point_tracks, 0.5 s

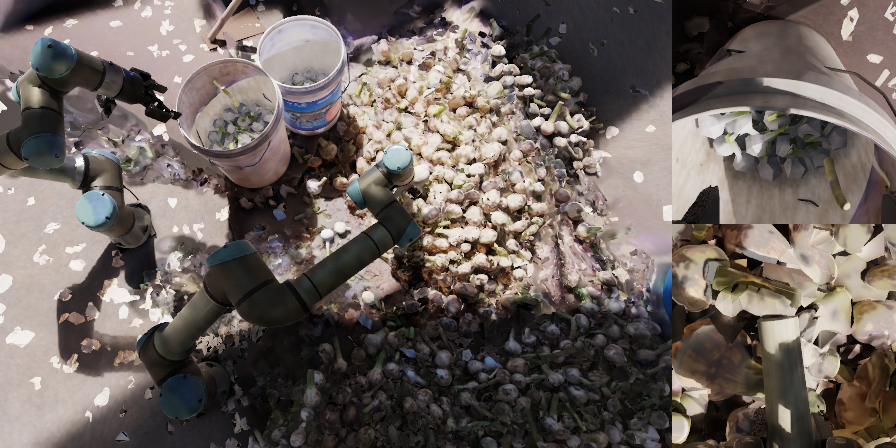R 225 -126 1280, 22 12 97, -65 -72 24, 26. L -443 -327 1050, 42 1 91, -49 -83 24, 88. Camera 1352, 0 -26 -96
0: (402.1, 177.3, 1.164)
1: (409.0, 190.8, 1.274)
2: (399.3, 181.2, 1.285)
10: (132.7, 88.9, 0.941)
11: (164.8, 88.5, 1.062)
12: (180.4, 118.7, 1.037)

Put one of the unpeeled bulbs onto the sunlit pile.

0: (401.5, 178.0, 1.172)
1: (410.1, 193.4, 1.281)
2: (396.9, 180.3, 1.296)
